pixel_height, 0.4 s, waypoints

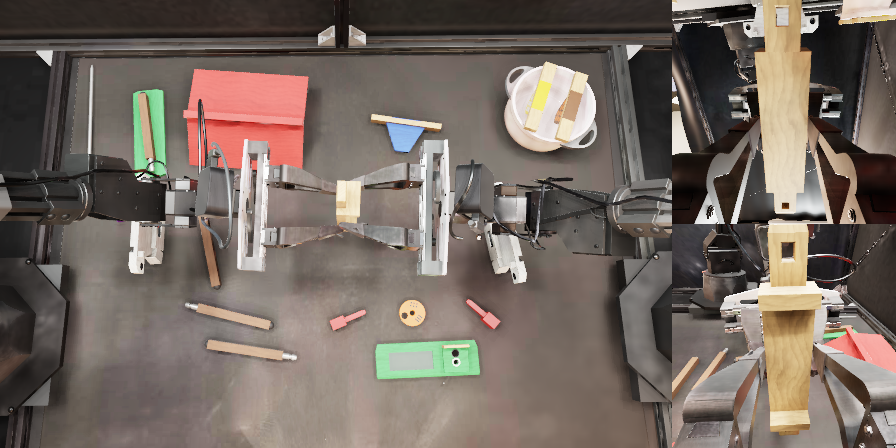R 10 544 133, -100 0 4, 4 -7 100, 35. L -8 567 135, 100 -1 -5, 5 -8 100, 35. Camera 705, -1 98 20, 100 1 0

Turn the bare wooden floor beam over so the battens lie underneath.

R350208161500499500516 L335210138500499501465
